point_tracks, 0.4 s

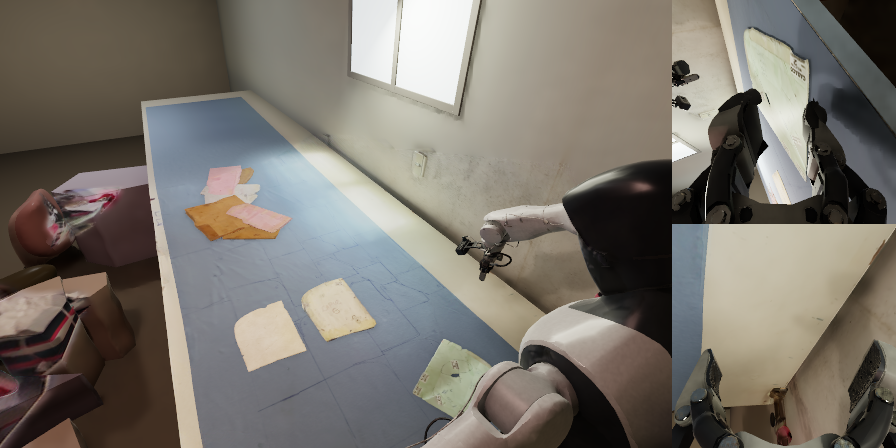R 604 182 1391, 17 69 70, 62 -63 48, 115. L 377 578 1009, 60 1 80, -30 93 22, 33. Camera 1077, 0 -83 -55
0: (492.2, 250.4, 1.307)
1: (480.7, 281.7, 1.359)
2: (494.6, 258.3, 1.423)
10: (452.9, 444.9, 0.913)
11: (463.2, 431.5, 1.015)
12: (470.3, 416.8, 1.003)

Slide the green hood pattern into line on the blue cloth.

0: (492.9, 246.9, 1.314)
1: (481.0, 278.6, 1.365)
2: (495.7, 254.6, 1.431)
10: (454.3, 445.2, 0.914)
11: (464.4, 432.0, 1.016)
12: (471.5, 417.1, 1.004)
